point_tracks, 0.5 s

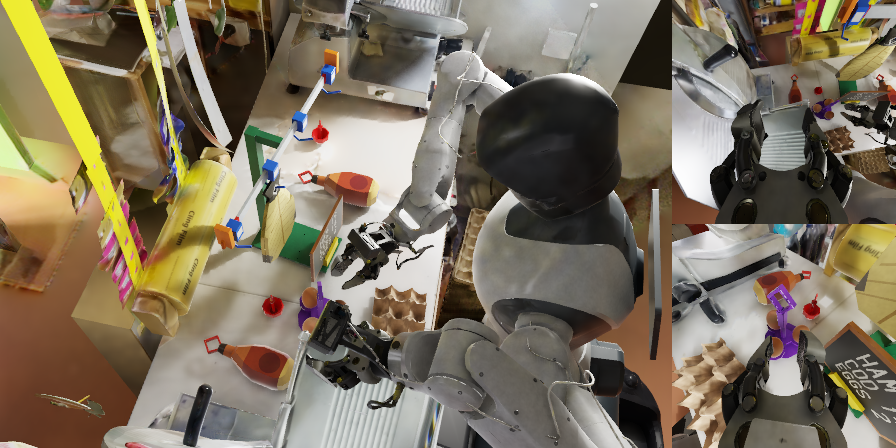R 9 121 1376, -76 65 0, -59 -69 43, 35. L -21 196 979, -76 6 65, 37 -78 51, 51. Camera 1335, 1 -55 -84
0: (381.8, 243.9, 1.376)
1: (347.5, 288.9, 1.364)
2: (332.6, 270.6, 1.388)
10: (385.4, 356.5, 0.902)
11: (331.2, 330.6, 0.998)
12: (313.6, 370.8, 0.961)

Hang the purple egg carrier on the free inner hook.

0: (383.2, 248.5, 1.380)
1: (348.6, 293.2, 1.365)
2: (333.5, 274.4, 1.390)
10: (385.4, 356.7, 0.902)
11: (331.3, 330.5, 0.997)
12: (313.5, 371.0, 0.961)
